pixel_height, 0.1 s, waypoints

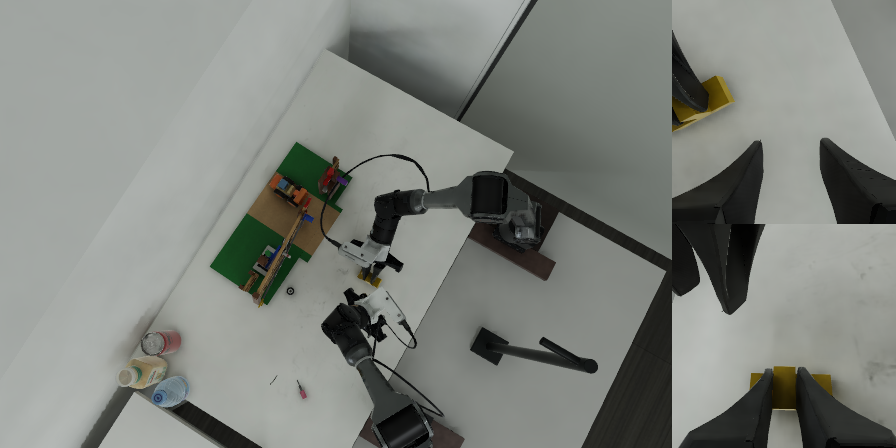R 90 1402 100, -19 68 -71, -83 27 49, 14. L 98 1373 11, 39 91 11, 56 -14 -82, 38. Camera 1440, 0 99 17, 100 0 0

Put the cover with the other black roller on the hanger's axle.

R371276038501500499498 L374299085509473480499
